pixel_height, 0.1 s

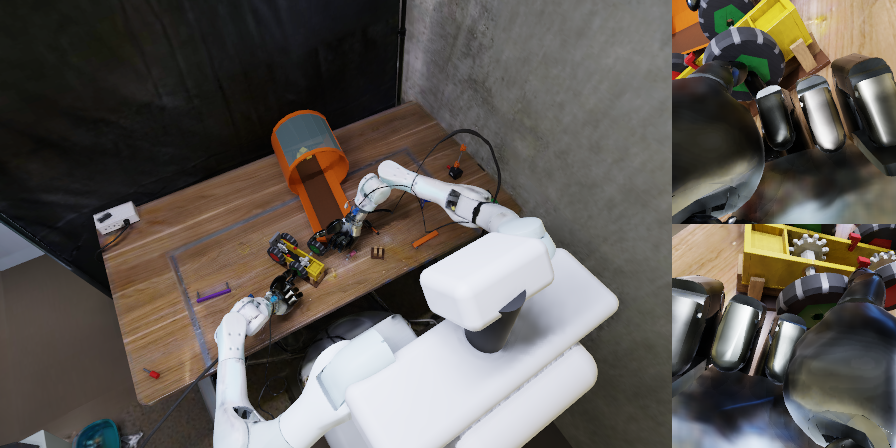R -65 1178 685, -93 23 -29, -29 -94 18, 68, tips 28 -120 247, 29 -206 248, 32 -137 143, 51 -142 133, 63 -143 118. L -135 1179 592, 56 0 83, 17 98 -11, 0, tips -35 161 228, -36 167 227, -17 148 143, 1 156 132, 19 160 122. Camera 1249, 0 83 55, 100 0 0

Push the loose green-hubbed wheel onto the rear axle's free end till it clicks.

R317247071497501495457t500500500 L295271072500500500500t500499500i500499500l500500500
